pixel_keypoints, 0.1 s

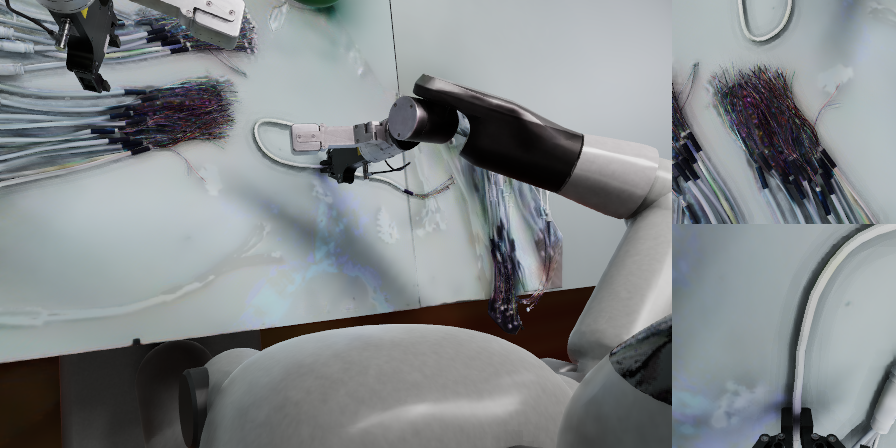R -17 -108 809, -55 13 82, -9 -99 10, 6. L -276 -196 513, -25 13 96, -14 98 -17, 51. Camera 701, 51 -15 -85

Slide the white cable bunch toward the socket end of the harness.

R529397494491431495489415493 L265184528277309515298241522
